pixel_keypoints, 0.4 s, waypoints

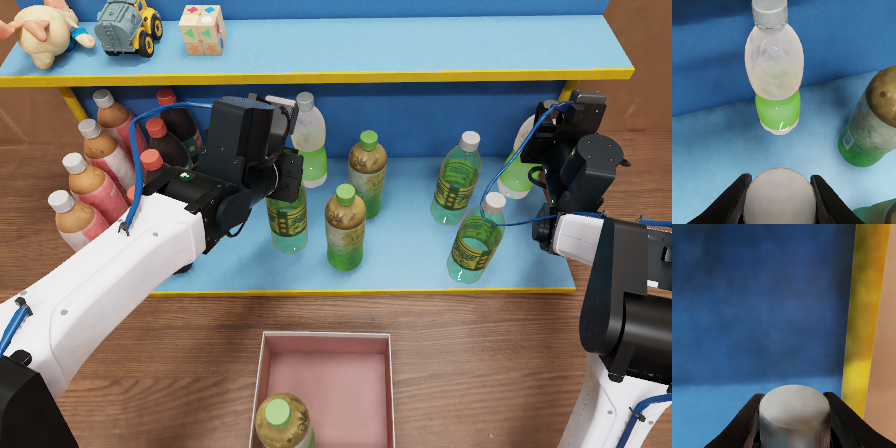R 358 -191 759, 6 -85 52, 100 5 -4, 29. L -80 -95 681, 21 -31 93, 97 22 -14, 29. Camera 741, -1 -56 -83

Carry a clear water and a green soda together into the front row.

R749412400723317403737317404 L405504290465455313450447311
